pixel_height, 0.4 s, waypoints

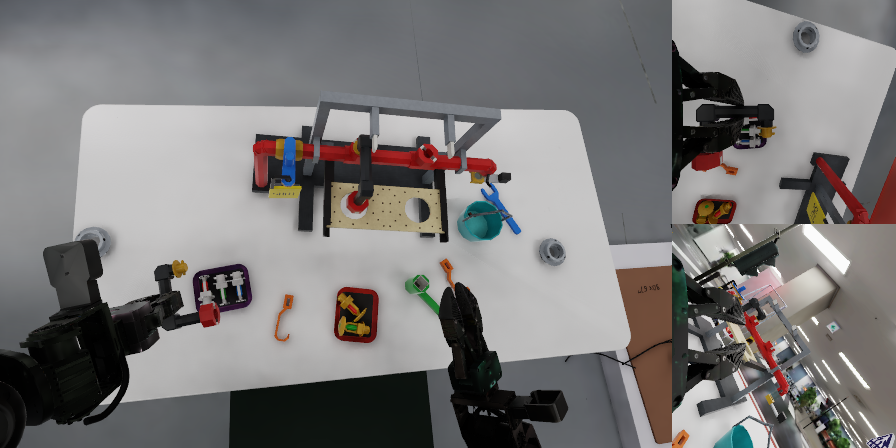R 308 660 69, -29 -19 94, 77 53 35, 28. L -165 718 54, 16 92 37, 95 -24 19, 18. Camera 850, 16 95 25, 99 -16 0

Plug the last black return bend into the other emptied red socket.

R422304189501505524505 L226281176507500487482
